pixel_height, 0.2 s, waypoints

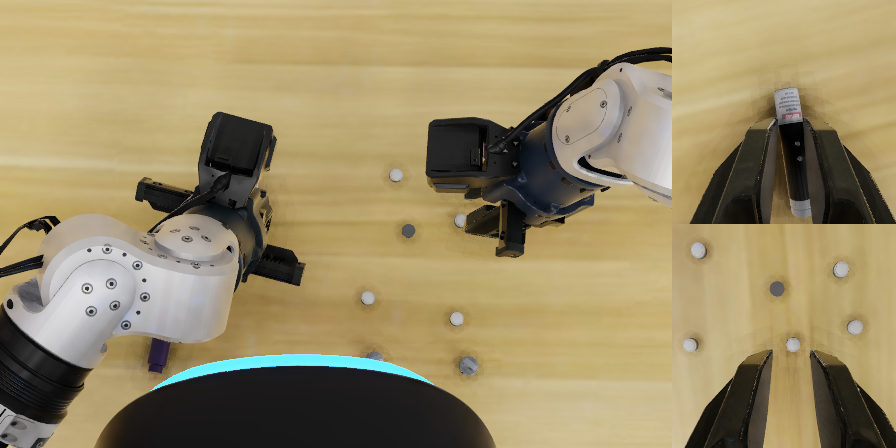R 101 810 263, -38 93 2, 8 2 100, 20. L -50 825 272, 13 83 54, 97 1 -26, 13. Camera 842, 1 95 30, 100 -1 0

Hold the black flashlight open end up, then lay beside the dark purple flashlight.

R475209032500500500500 L244200022501523498487
